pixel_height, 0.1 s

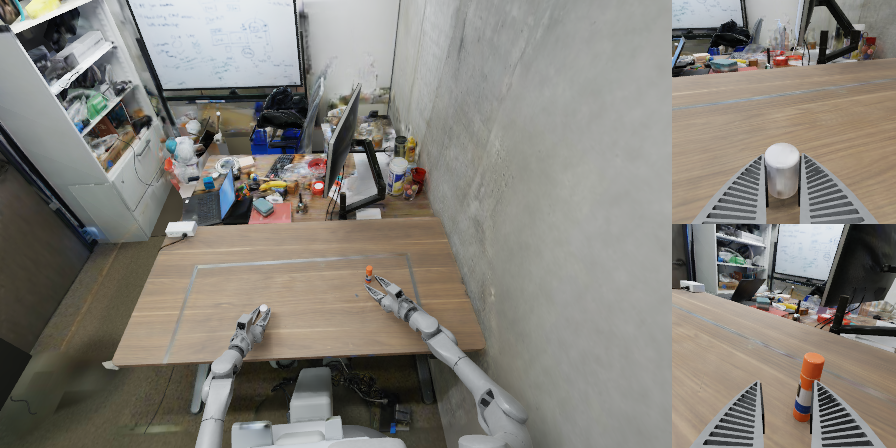R 135 1193 773, -52 32 79, 80 -13 58, 50. L -321 1232 667, 19 42 89, 98 -1 -21, 34. Camera 1286, -1 73 68, 100 2 0

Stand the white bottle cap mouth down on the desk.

R373282091497504504502 L264310054500500500495
